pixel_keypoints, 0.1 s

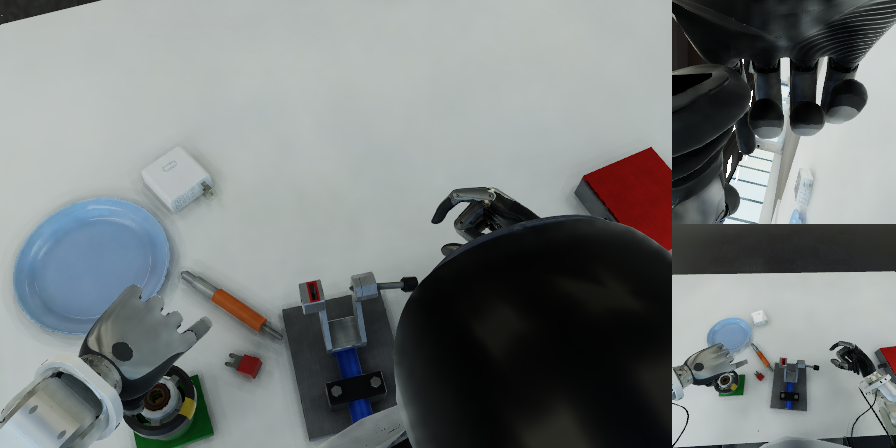R 109 11 688, -98 15 -16, 21 84 -50, 27, tips -5 -71 136, -6 -111 134, 5 -76 88, 19 -80 85, 30 -85 75. L -162 126 629, -16 39 91, 58 -71 41, 80, tips -12 51 137, -13 149 129, 7 79 84, 22 81 85, 36 82 77. Camera 714, 0 -50 -86

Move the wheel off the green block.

R718490501600484502616549499t500499500i500501500 L299679501350659502272796498t500500500i500500500r500500500
